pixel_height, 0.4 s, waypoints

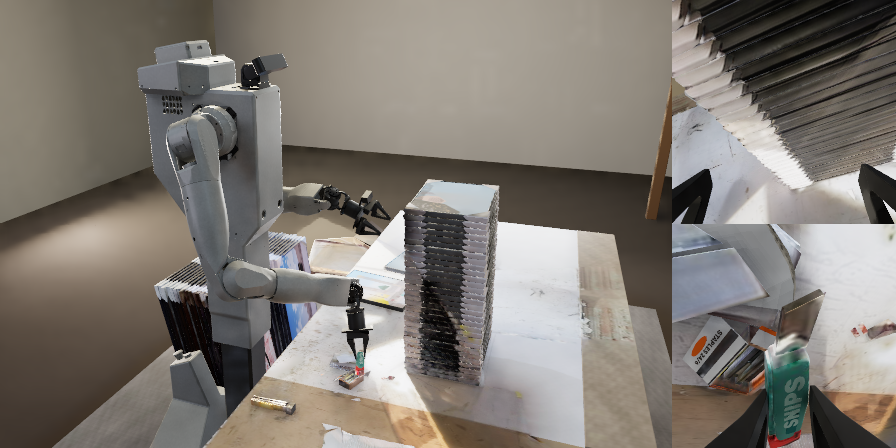R 79 1067 1669, 11 93 -36, 99 -12 -2, 25. L 166 723 1969, 87 38 -31, -44 34 -83, 89. Camera 1142, 0 34 94, 100 0 0

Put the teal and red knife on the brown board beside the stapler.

R327375076501538500475 L383225419500500500499
